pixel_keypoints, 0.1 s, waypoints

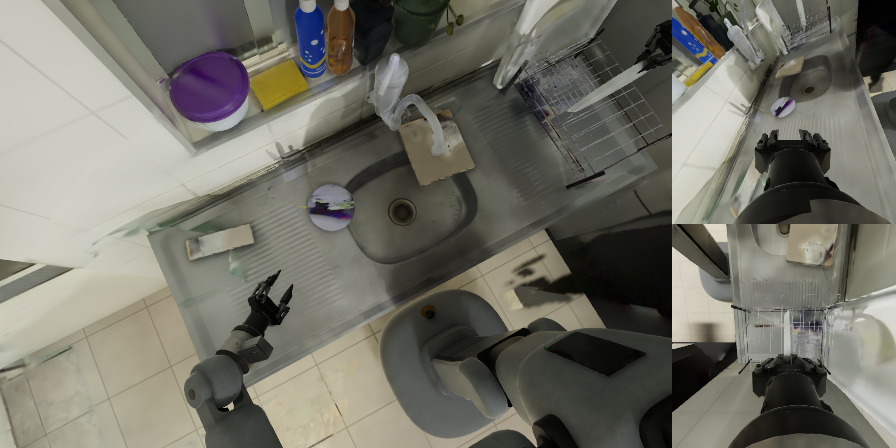R 729 -376 899, 4 17 98, -46 -87 17, 16. L -126 139 923, 33 -56 76, 57 76 31, 49. Camera 1076, 1 -20 -98

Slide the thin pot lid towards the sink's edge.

R838224512799277512794267509 L426637500459600502440567499
